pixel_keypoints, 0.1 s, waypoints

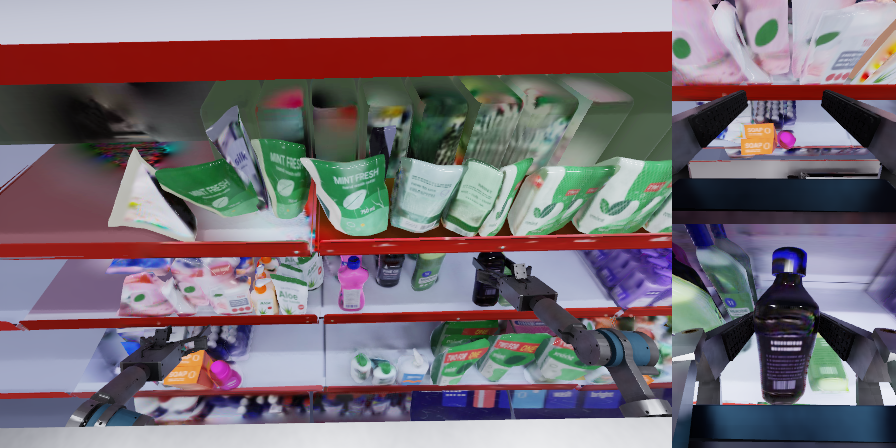R 423 102 885, -3 -31 95, 100 -6 2, 72. L -381 274 839, 0 -7 100, 100 -2 0, 92. Base. Camera 848, -1 -71 -71

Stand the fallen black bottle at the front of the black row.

R679586485639556487669553487 L332688500377656500335656500 B500500500
